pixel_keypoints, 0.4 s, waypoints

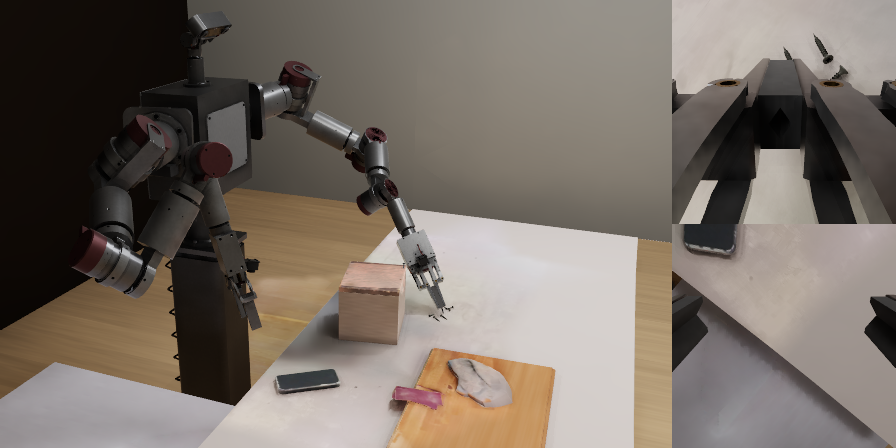R -172 203 1511, 27 93 23, 33 13 -93, 82. L 278 211 1989, 37 88 -29, -93 37 -6, 0. Camera 912, 0 -94 -34

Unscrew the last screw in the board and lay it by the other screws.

R399568500411639500422658500 L585554499594618499610609499
